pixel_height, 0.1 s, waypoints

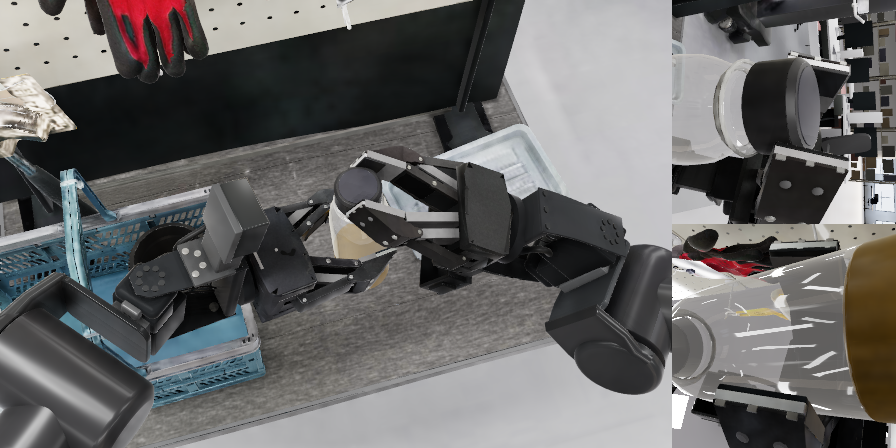R 28 532 288, -88 -47 5, -6 1 -100, 38. L 29 632 296, 87 24 43, 44 2 -90, 54. Camera 921, 0 90 43, 100 0 0

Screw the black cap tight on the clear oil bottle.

R374190387499529501462 L368233290500469500458
